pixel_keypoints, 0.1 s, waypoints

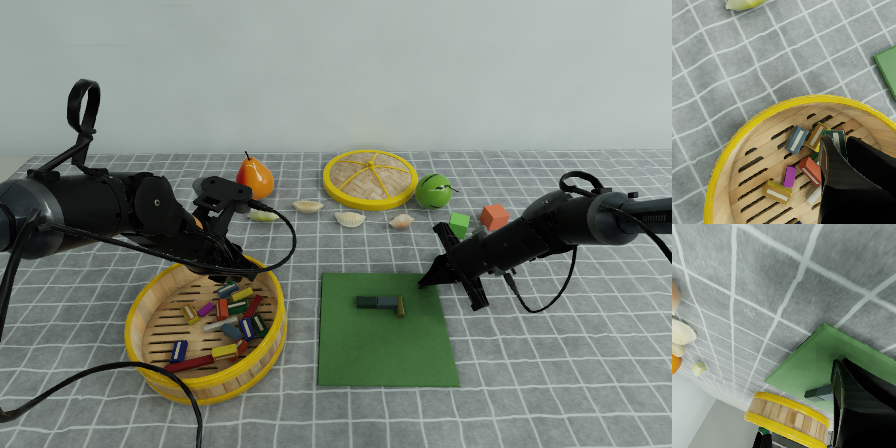R 152 100 610, -60 52 60, 31 85 -42, 0. L -153 69 537, 18 43 88, 89 30 -33, 15. Camera 507, 0 -73 -68

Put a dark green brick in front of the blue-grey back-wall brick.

R649537499587581500592597500 L383503468435566466419553468
